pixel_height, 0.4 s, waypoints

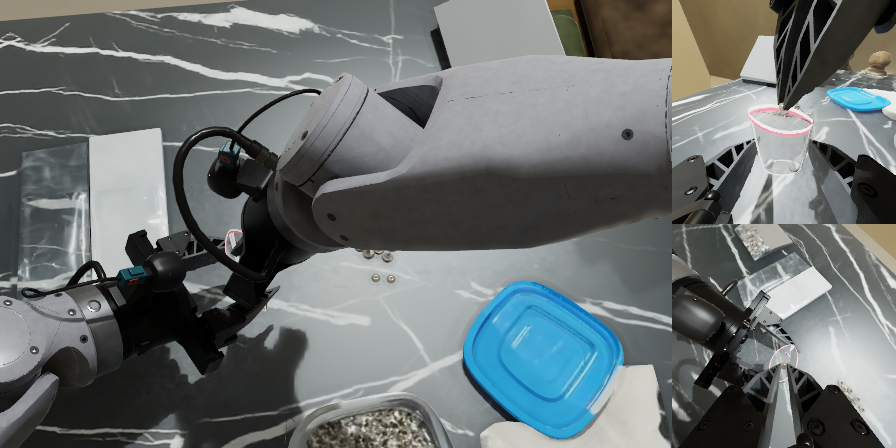R -74 754 349, -37 91 19, 46 0 89, 6. L -76 819 353, 76 40 51, 56 0 -83, 51. Camera 859, 0 90 44, 100 0 0

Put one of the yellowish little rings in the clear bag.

R249249103500500500497 L253273040500500500494
